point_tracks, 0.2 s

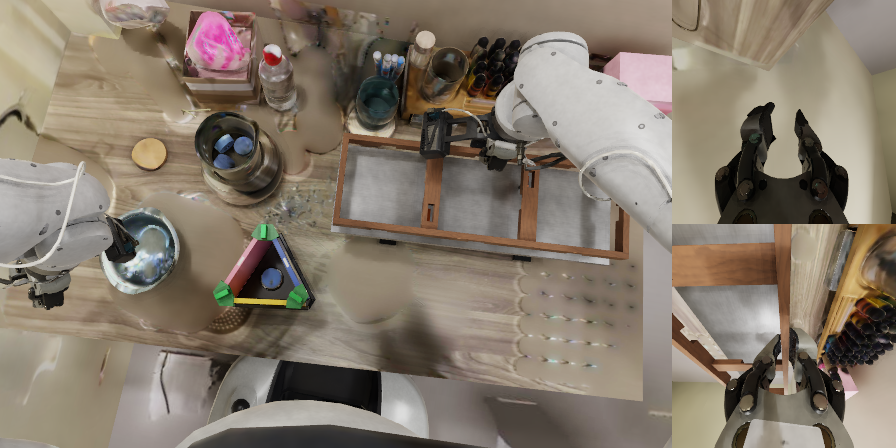R 247 -117 781, 0 17 99, 12 -98 17, 11. L -443 101 705, -55 45 70, 47 86 -18, 26. Camera 913, 0 -17 -99
0: (512.3, 126.2, 0.663)
1: (484.9, 162.1, 0.779)
2: (486.2, 144.3, 0.784)
10: (48.8, 259.9, 0.621)
11: (44.0, 305.6, 0.701)
12: (32.9, 278.1, 0.710)

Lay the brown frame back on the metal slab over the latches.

0: (510.7, 128.1, 0.669)
1: (484.0, 160.6, 0.786)
2: (484.8, 149.1, 0.789)
10: (48.8, 259.9, 0.621)
11: (44.0, 305.9, 0.701)
12: (32.7, 277.9, 0.710)
